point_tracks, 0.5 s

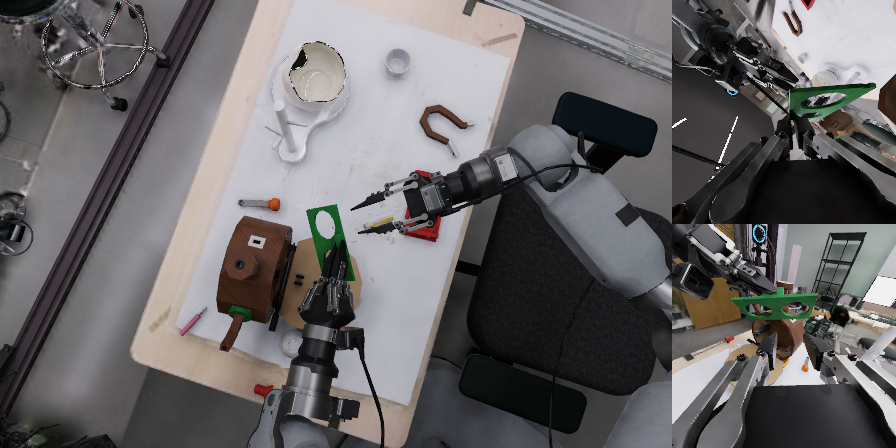R 40 -7 802, -94 31 13, -32 -95 -5, 39. L 5 34 752, 20 -93 32, -69 10 72, 5. Camera 1037, 1 -13 -99
0: (431.9, 196.3, 0.786)
1: (366.2, 236.8, 0.804)
2: (354.7, 202.2, 0.801)
10: (323.4, 324.8, 0.714)
11: (333.9, 247.0, 0.760)
12: (345.2, 245.9, 0.743)

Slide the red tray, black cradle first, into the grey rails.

0: (444.4, 193.9, 0.797)
1: (376.6, 226.5, 0.820)
2: (369.6, 201.9, 0.819)
10: (324.4, 343.9, 0.707)
11: (337.9, 265.5, 0.756)
12: (348.2, 265.5, 0.744)
